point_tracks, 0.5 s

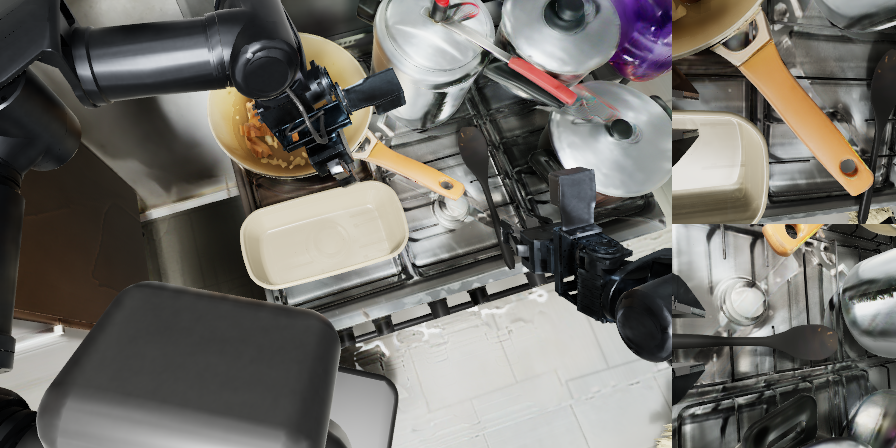R 303 4 767, -12 -31 94, 98 -19 6, 36. L 18 -83 760, 33 36 87, 26 85 -45, 22. Camera 856, 0 -30 -96
0: (560.7, 253.1, 0.654)
1: (502.9, 229.6, 0.765)
2: (534.9, 223.2, 0.769)
10: (320.6, 134.8, 0.655)
11: (350.7, 184.0, 0.750)
12: (343.7, 163.3, 0.769)

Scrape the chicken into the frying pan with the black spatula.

0: (561.2, 252.9, 0.654)
1: (503.1, 229.5, 0.765)
2: (535.5, 223.0, 0.769)
10: (320.2, 128.4, 0.642)
11: (351.2, 179.5, 0.737)
12: (343.9, 158.0, 0.757)
